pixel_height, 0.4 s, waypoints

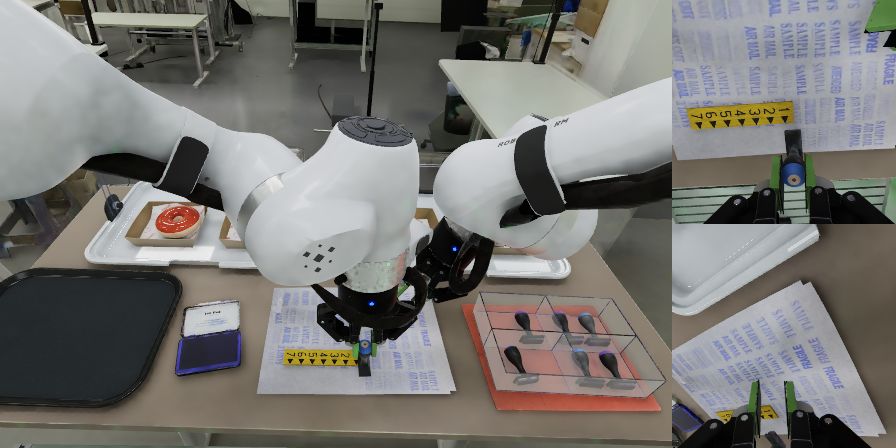R 140 510 436, -39 92 -1, 81 34 -48, 24. L 58 492 323, 5 100 1, 100 -5 2, 22. Camera 573, 2 63 78, 100 -3 0

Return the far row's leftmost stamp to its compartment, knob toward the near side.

R414271125471541512501 L376298131501493458478
